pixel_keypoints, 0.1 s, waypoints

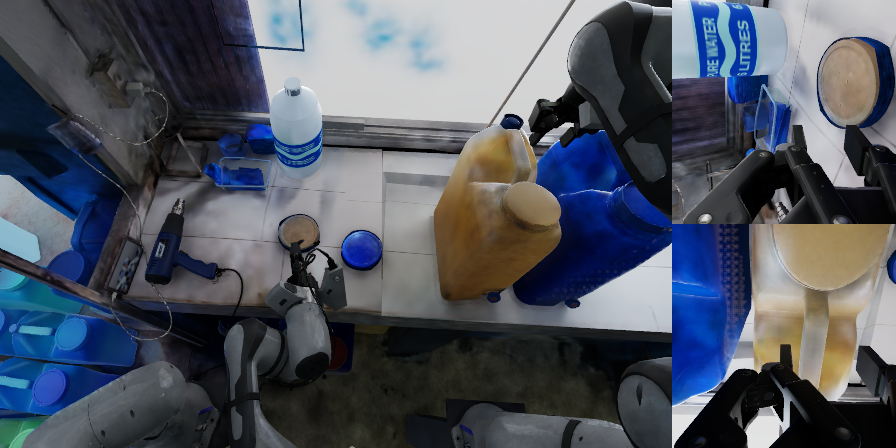R 417 -163 707, -2 42 91, -100 -4 -1, 57. L -105 74 968, -17 -60 78, 9 78 62, 38. Camera 1034, 1 -44 -90

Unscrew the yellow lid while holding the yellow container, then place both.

R755321465735382476691379479 L463592488461554488457533494
